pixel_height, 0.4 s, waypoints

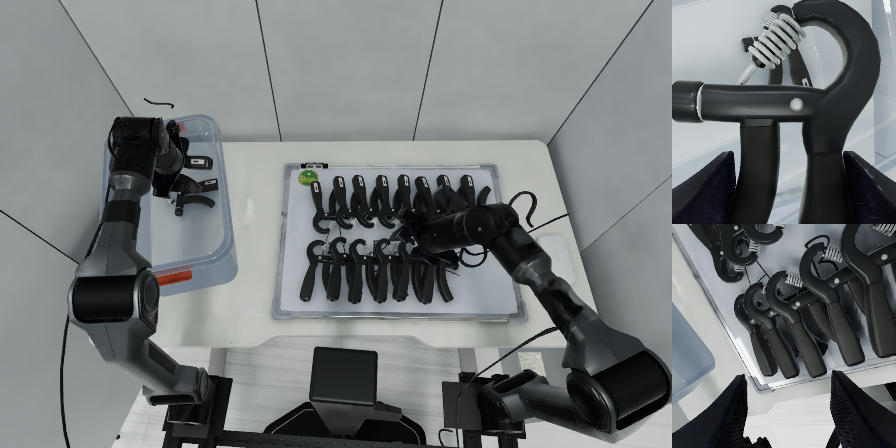R 128 734 351, -45 86 25, 73 52 -45, 46. L -340 701 508, -12 92 37, 10 -35 93, 58. Camera 961, -1 88 47, 100 1 0

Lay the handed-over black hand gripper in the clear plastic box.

R443281162527484442501 L184208091459474512459
